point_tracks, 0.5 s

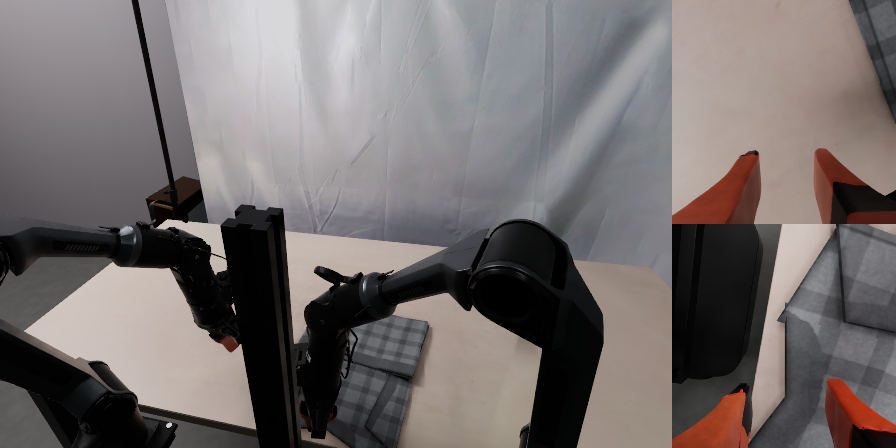R -34 313 611, -13 87 48, 0 -48 88, 43. L -209 218 697, 13 79 60, 75 32 -58, 32. Camera 620, 0 -87 -49
0: (323.2, 361.6, 0.553)
1: (314.4, 429.4, 0.583)
2: (316.3, 394.1, 0.639)
10: (205.3, 296.0, 0.625)
11: (234.6, 345.2, 0.682)
12: (219.1, 331.5, 0.712)

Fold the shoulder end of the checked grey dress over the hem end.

0: (321.7, 359.5, 0.555)
1: (311.0, 427.0, 0.585)
2: (313.5, 391.3, 0.641)
10: (205.4, 296.0, 0.625)
11: (234.4, 345.0, 0.683)
12: (219.3, 331.7, 0.712)
